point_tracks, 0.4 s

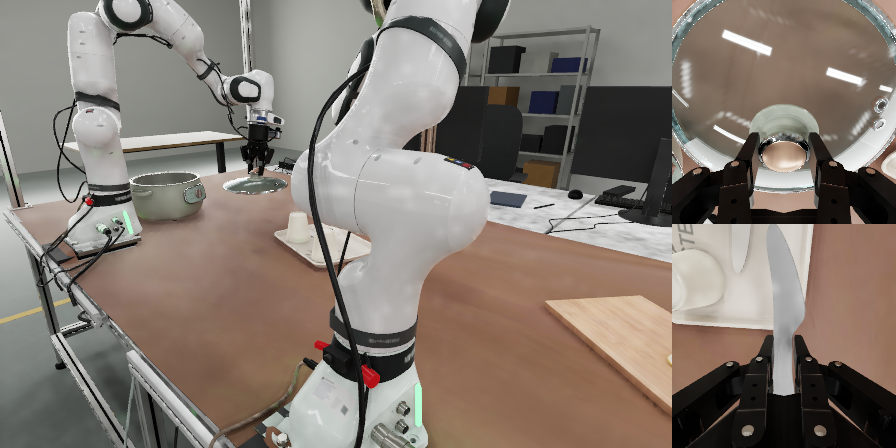R 101 -39 1141, -3 95 32, 81 -16 56, 20. L -298 -193 1481, -10 98 16, 91 15 -38, 41. Camera 469, 0 -95 -33
0: (374.1, 168.8, 1.102)
1: (366.0, 211.5, 1.129)
2: (376.7, 209.4, 1.152)
10: (257.9, 139.1, 1.463)
11: (262.5, 172.9, 1.470)
12: (248.7, 171.1, 1.493)

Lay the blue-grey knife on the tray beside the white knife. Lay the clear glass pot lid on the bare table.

0: (357.0, 165.4, 1.147)
1: (353.1, 206.1, 1.180)
2: (358.5, 205.1, 1.191)
10: (262.7, 147.8, 1.476)
11: (263.4, 180.6, 1.487)
12: (258.3, 180.1, 1.495)
